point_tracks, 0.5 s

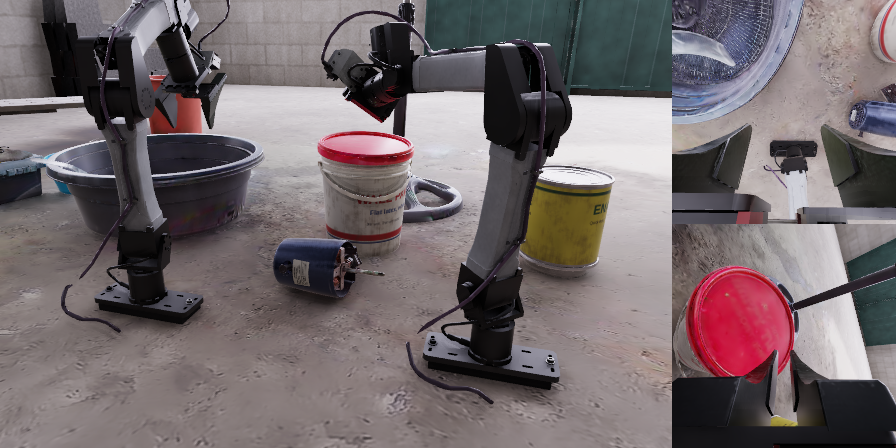R 82 -245 1081, -28 -7 96, 51 -86 9, 15. L -317 -227 1109, 13 68 72, 96 8 -26, 87. Camera 486, 0 -94 -35
0: (396.1, 100.4, 0.967)
1: (370.0, 116.5, 1.080)
2: (378.1, 103.0, 1.083)
10: (172.4, 71.8, 1.023)
11: (214.1, 121.7, 1.095)
12: (170.9, 120.1, 1.123)

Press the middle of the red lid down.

0: (383.1, 96.0, 1.050)
1: (362.1, 124.8, 1.157)
2: (371.4, 122.9, 1.164)
